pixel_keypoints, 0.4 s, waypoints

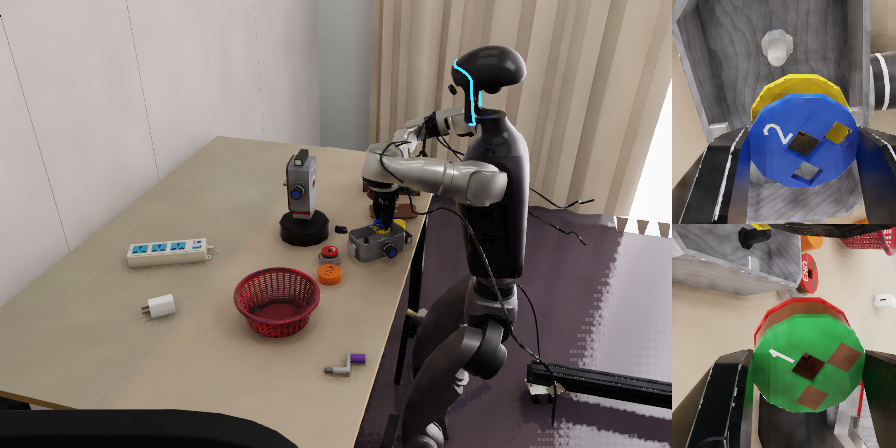R 106 -87 1409, -43 79 -43, -52 -61 -60, 39. L 110 -7 1332, 0 86 51, 33 48 -81, 39. Camera 756, 0 -86 -51

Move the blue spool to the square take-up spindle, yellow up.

R549396434543469456538467469 L505456411513525439508518415
